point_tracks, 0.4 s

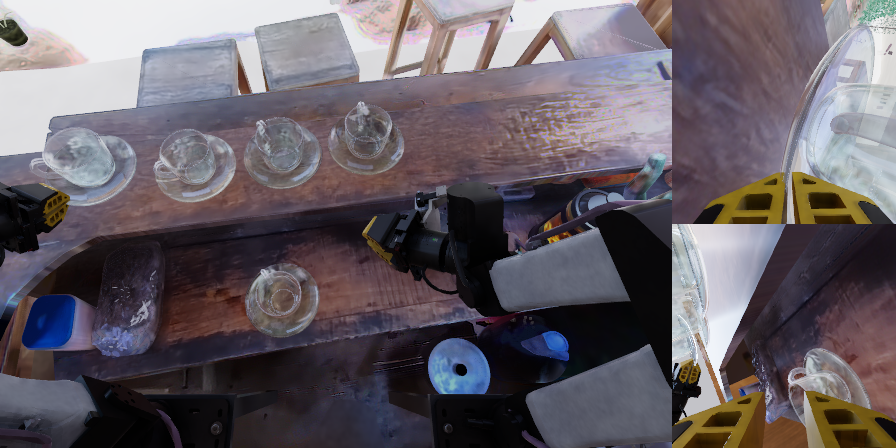R 60 21 593, -75 -15 65, 44 63 64, 19. L -442 -40 573, 32 -41 85, 24 -84 -49, 2. Camera 708, 1 -40 -92
0: (439.7, 251.2, 0.515)
1: (367.6, 229.6, 0.580)
2: (376.4, 244.0, 0.606)
10: (-29.0, 231.0, 0.471)
11: (59.4, 193.1, 0.568)
12: (61.3, 205.2, 0.579)

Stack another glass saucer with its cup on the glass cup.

0: (467.8, 223.5, 0.506)
1: (401.0, 195.4, 0.585)
2: (408.1, 213.4, 0.608)
10: (-29.8, 230.0, 0.470)
11: (59.1, 190.8, 0.565)
12: (61.3, 201.8, 0.575)
